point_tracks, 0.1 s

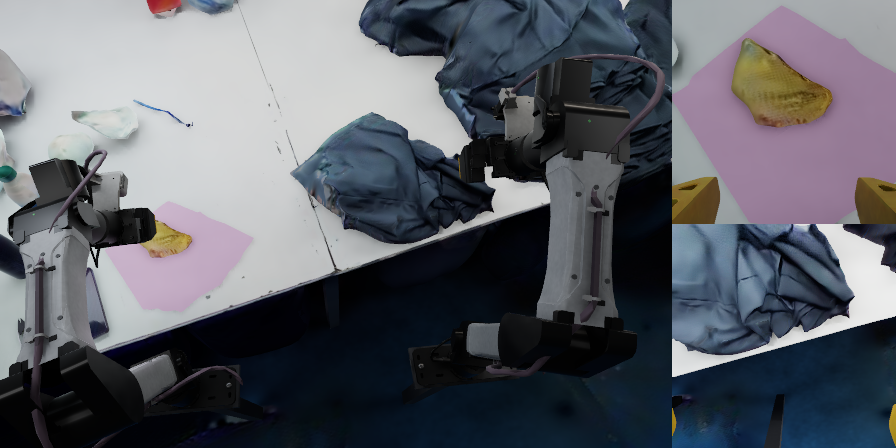R 279 -99 699, -2 2 100, 100 -8 2, 94. L -400 7 789, -5 2 100, 99 -13 6, 58. Camera 890, -1 -47 -88
0: (535.3, 151.9, 0.579)
1: (466.6, 168.2, 0.698)
2: (532.5, 163.4, 0.700)
10: (95.5, 227.0, 0.669)
11: (149.3, 224.9, 0.791)
12: (107.9, 230.2, 0.787)

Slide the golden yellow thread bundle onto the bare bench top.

10: (98.5, 233.9, 0.685)
11: (148.6, 230.2, 0.806)
12: (114.2, 234.5, 0.804)
